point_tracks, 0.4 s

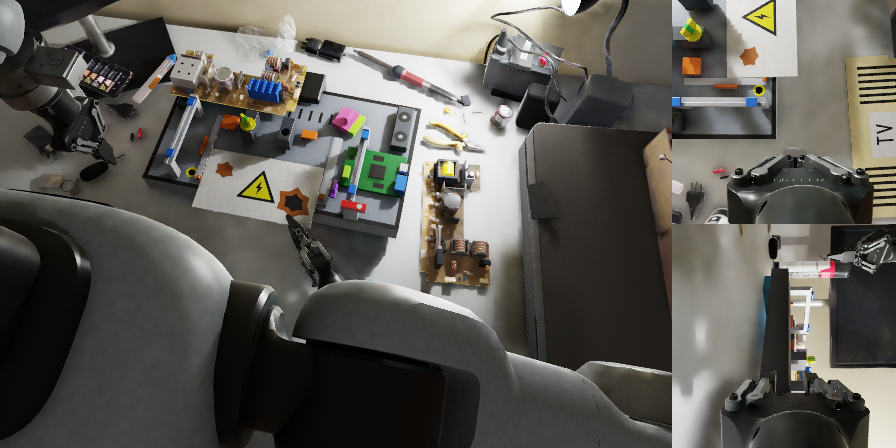R -79 1 879, -53 -76 37, -1 -43 -90, 31. L -361 -101 823, 15 42 89, -22 89 -39, 0. Camera 865, 0 -40 -92
0: (327.0, 280.5, 0.835)
1: (292.0, 230.9, 0.903)
2: (289.2, 218.4, 0.856)
10: (67.3, 116.6, 0.716)
11: (111.1, 167.3, 0.819)
12: (115.9, 156.8, 0.827)

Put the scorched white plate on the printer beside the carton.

0: (325.4, 277.4, 0.837)
1: (290.5, 227.9, 0.903)
2: (287.7, 215.5, 0.858)
10: (67.4, 116.6, 0.716)
11: (111.2, 167.3, 0.819)
12: (116.0, 156.9, 0.827)
